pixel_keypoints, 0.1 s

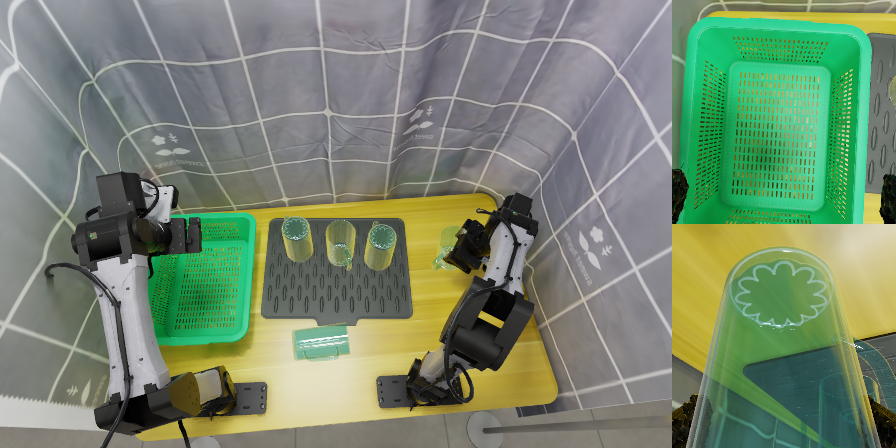R 298 61 966, -29 16 94, -52 80 -29, 73. L -327 27 779, -3 3 100, 100 -6 3, 94. Camera 992, 0 -49 -87

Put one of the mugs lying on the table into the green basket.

R645537505616532498604560500 L314520500
